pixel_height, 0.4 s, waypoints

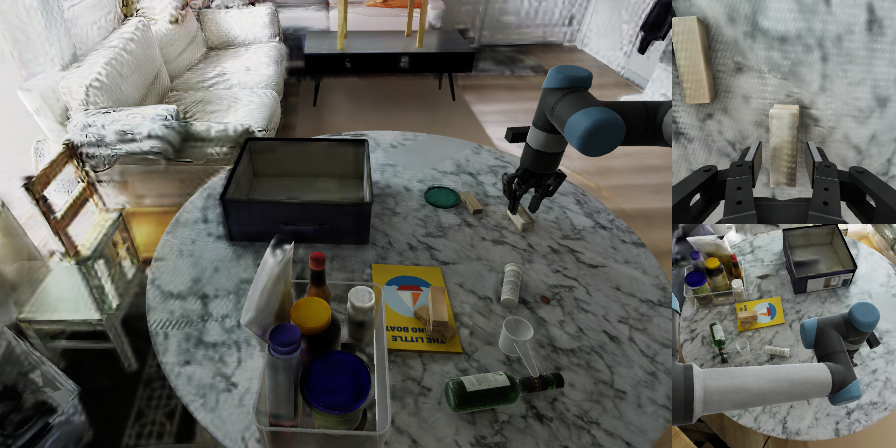R 421 567 772, 0 100 0, 99 0 14, 38. Camera 613, 0 63 78, 100 0 0

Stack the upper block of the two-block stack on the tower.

R523209038500499500499
